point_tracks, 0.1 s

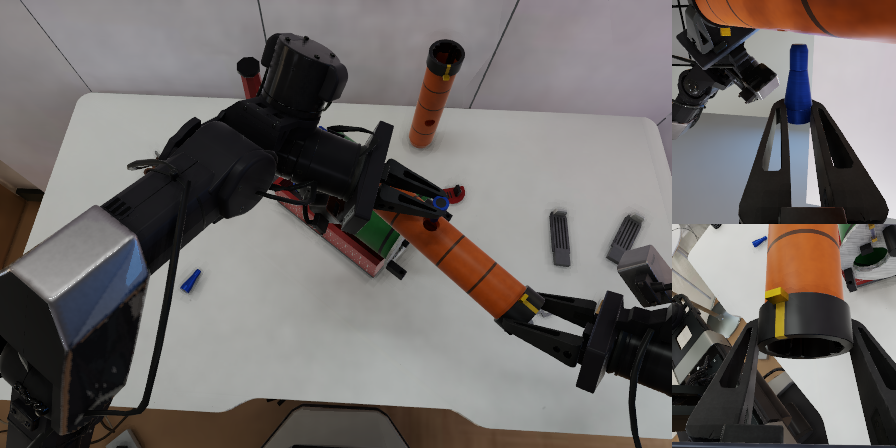R 205 96 471, -79 -25 56, 61 -38 70, 54. L 99 -23 447, 93 33 14, 26 -89 37, 16. Camera 729, 0 -39 -92
0: (659.2, 358.8, 0.403)
1: (514.4, 331.1, 0.445)
2: (535.3, 295.6, 0.496)
10: (323.1, 161.2, 0.430)
11: (435.5, 186.9, 0.453)
12: (429.3, 217.6, 0.440)

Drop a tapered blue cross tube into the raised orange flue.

0: (659.2, 358.9, 0.404)
1: (520.7, 320.4, 0.459)
2: (530.0, 304.7, 0.482)
10: (322.5, 168.1, 0.440)
11: (431.0, 199.6, 0.461)
12: (427.6, 216.3, 0.454)
